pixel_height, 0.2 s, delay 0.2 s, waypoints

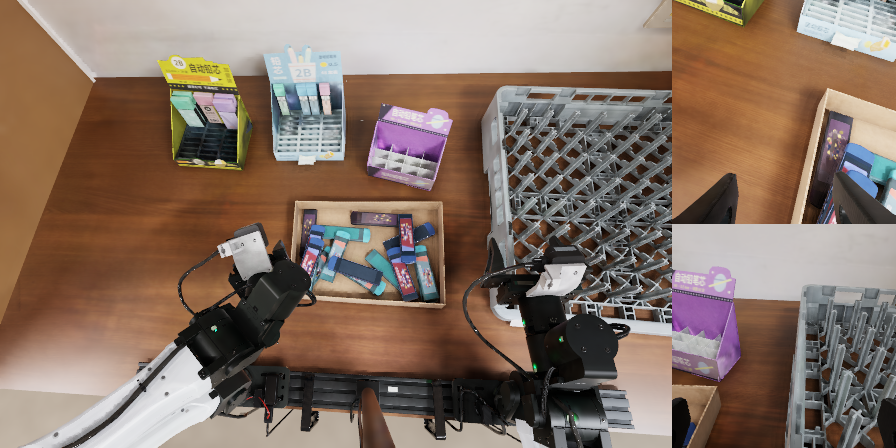R 262 576 185, 1 14 99, 100 -2 -1, 93. L -170 622 201, -14 56 82, 96 -13 26, 44. Camera 750, -7 93 37, 100 7 0

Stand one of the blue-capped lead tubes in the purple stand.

L279247136492476480499
